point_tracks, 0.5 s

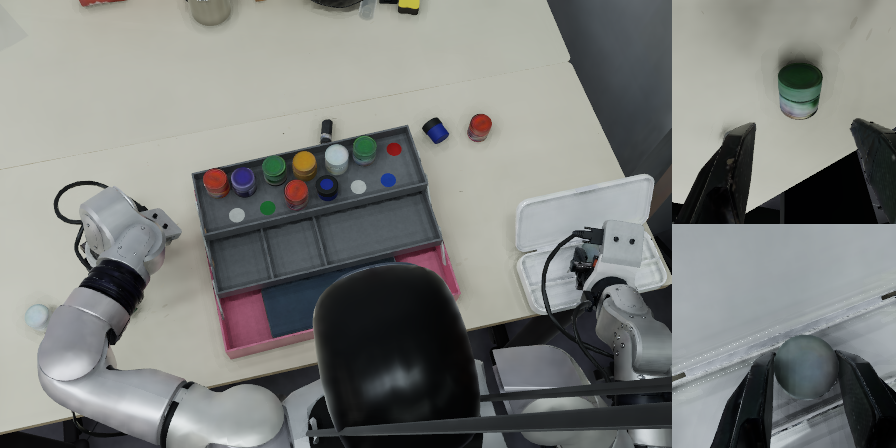R 364 42 972, 10 -44 89, 99 13 -5, 33. L -292 87 913, -18 55 82, 71 64 -27, 56. Camera 950, 0 -38 -92
0: (613.5, 298.6, 0.865)
1: (572.8, 250.7, 0.973)
2: (610.2, 255.5, 0.970)
10: (110.1, 241.7, 0.815)
11: (136.3, 307.9, 0.903)
12: (100.9, 270.1, 0.924)

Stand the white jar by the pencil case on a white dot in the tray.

0: (627.4, 277.0, 0.791)
1: (569.7, 221.7, 0.889)
2: (600.6, 220.7, 0.893)
10: (110.1, 241.8, 0.815)
11: (136.2, 308.0, 0.903)
12: (100.8, 270.1, 0.924)
